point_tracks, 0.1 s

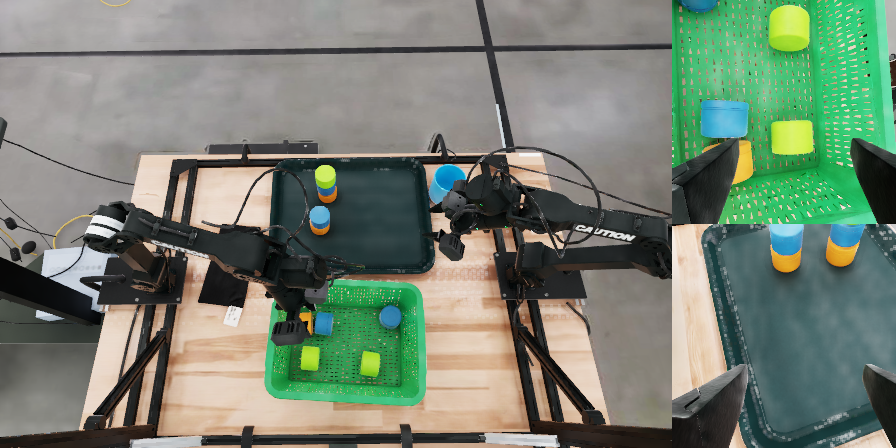R 218 -3 928, -68 9 73, 31 -86 40, 62. L -57 205 846, 36 69 63, -11 70 -70, 61. Camera 1036, -1 -42 -91
0: (479.0, 217.4, 0.840)
1: (426.5, 238.3, 0.912)
2: (434.2, 208.0, 0.944)
10: (283.6, 287.7, 0.770)
11: (305.8, 338.5, 0.818)
12: (311.9, 304.8, 0.875)

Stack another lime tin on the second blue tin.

0: (479.0, 217.3, 0.840)
1: (426.4, 238.4, 0.911)
2: (434.2, 207.7, 0.944)
10: (292.0, 305.1, 0.793)
11: (307.6, 352.3, 0.848)
12: (312.8, 317.7, 0.904)
